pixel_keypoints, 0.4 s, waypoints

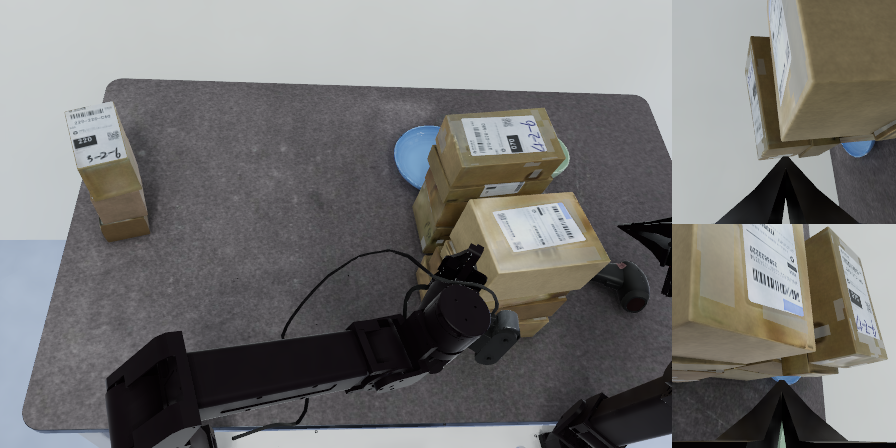R 446 5 804, -74 -27 61, 7 -94 -33, 0. L 187 44 741, 47 -57 67, -22 67 71, 0. Camera 911, 11 -54 -84

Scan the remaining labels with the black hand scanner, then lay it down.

R870540508784538519792482505 L587626506608559525621516487
